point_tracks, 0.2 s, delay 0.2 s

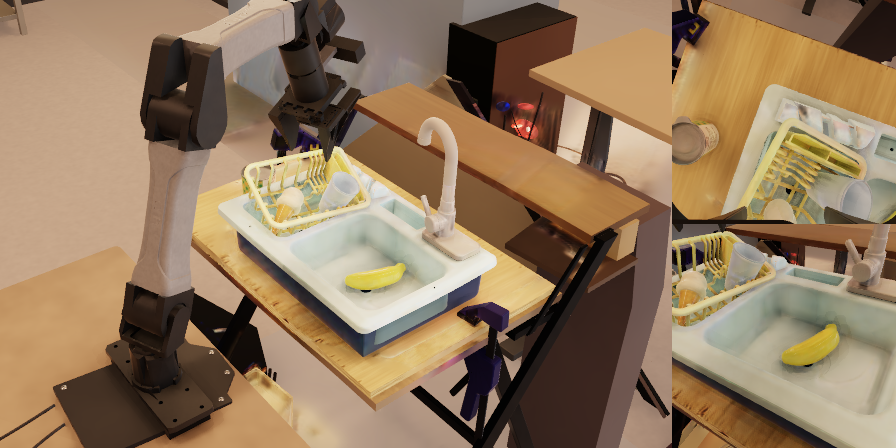R -44 -121 1359, 20 62 76, 83 30 -46, 67. Camera 826, 0 -83 -56
0: (291.4, 94.5, 1.268)
1: (287.5, 142.5, 1.379)
2: (331.3, 156.1, 1.339)

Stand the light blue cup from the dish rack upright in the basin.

0: (286.4, 89.8, 1.253)
1: (283.4, 128.7, 1.368)
2: (306.2, 152.7, 1.337)
